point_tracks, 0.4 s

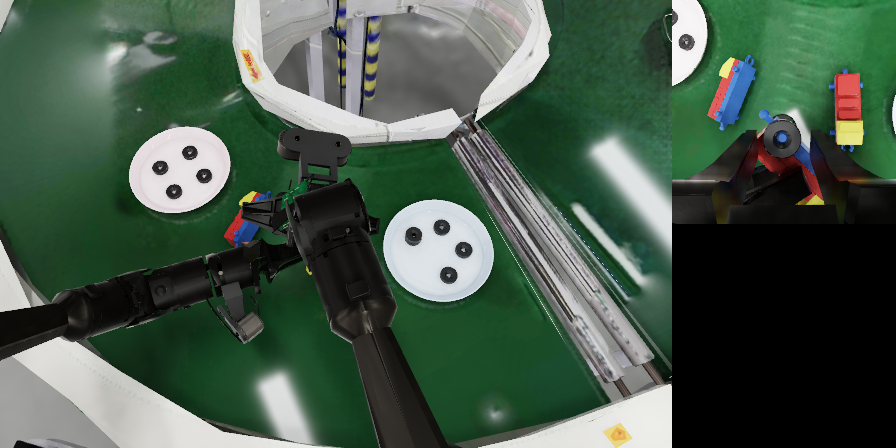R -42 -8 651, -15 -2 99, 98 12 15, 37. L -36 33 672, 93 -26 27, 19 -29 -94, 31. Camera 748, -1 -43 -90
0: (314.5, 218.7, 0.533)
1: (284.6, 215.6, 0.647)
2: (326.0, 220.6, 0.656)
10: (226.0, 272.3, 0.639)
11: (313.2, 243.1, 0.648)
12: (308.0, 252.1, 0.696)

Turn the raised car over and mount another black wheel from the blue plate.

0: (318.1, 218.4, 0.516)
1: (286.8, 214.1, 0.630)
2: (329.1, 219.5, 0.639)
10: (225.8, 272.2, 0.639)
11: (311.3, 245.4, 0.662)
12: (309.3, 248.9, 0.680)
